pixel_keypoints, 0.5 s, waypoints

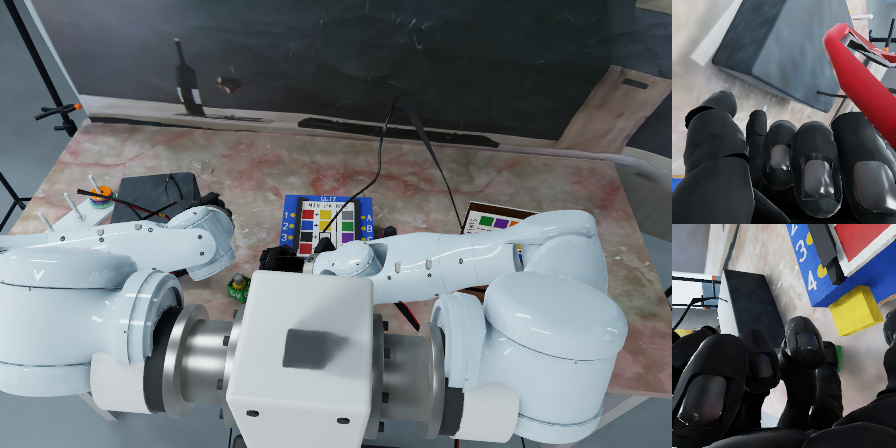R -110 99 993, -2 -1 100, 100 4 2, 46, tips -40 -114 201, -14 -169 194, -7 -127 124, 12 -123 117, 18 -112 91. L -272 35 954, -37 57 73, 7 -77 63, 22, tips -6 131 209, 9 150 197, 4 121 123, 13 120 110, 28 119 94. Camera 915, 3 -64 -77

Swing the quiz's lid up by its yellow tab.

R444578525434567522467568522t500500500i500500500m500500500 L379474500372512502367540498t500500500i500500500r500500500
